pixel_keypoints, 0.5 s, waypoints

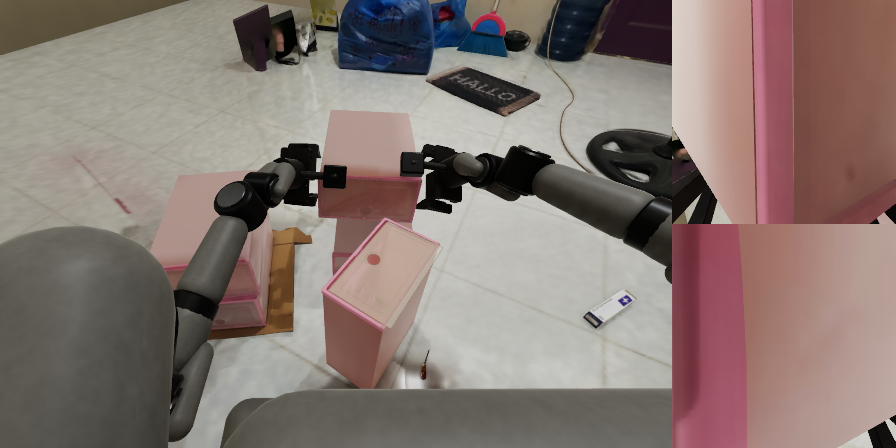R 182 -82 724, -41 16 90, 7 -98 21, 90. L -45 -105 726, 41 -10 91, -6 99 14, 77. Base. Camera 751, -1 -69 -72

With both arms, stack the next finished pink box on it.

R631454550591506544591441541 L465462553490489544493430546 B500500498
